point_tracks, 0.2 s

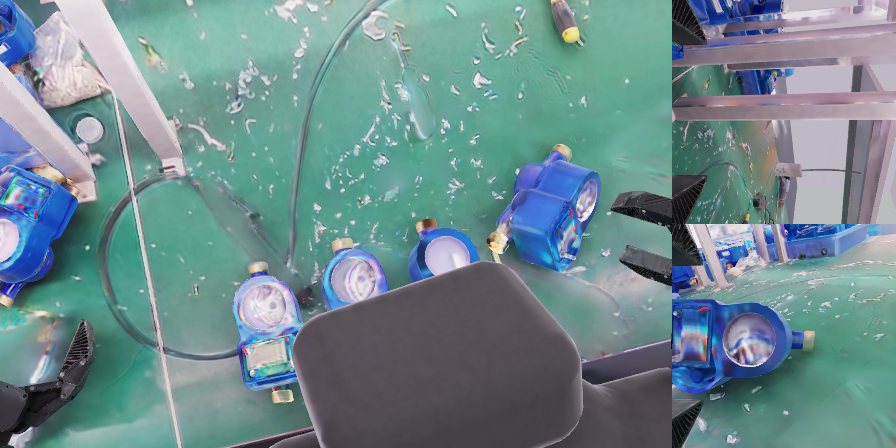R 360 4 1108, -74 -29 60, 34 60 72, 108. L -327 77 949, 32 -90 30, 95 31 -6, 108. Camera 1176, 0 -24 -97
0: (698.4, 255.5, 1.036)
1: (601.9, 196.8, 1.062)
2: (612.6, 254.6, 1.154)
10: (1.8, 393.2, 0.913)
11: (100.0, 309.4, 0.945)
12: (-4.3, 273.9, 0.953)

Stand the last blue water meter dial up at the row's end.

0: (694.3, 250.5, 1.039)
1: (598.3, 191.8, 1.066)
2: (609.3, 250.7, 1.157)
10: (1.8, 393.2, 0.913)
11: (100.0, 309.4, 0.944)
12: (-4.4, 273.8, 0.953)
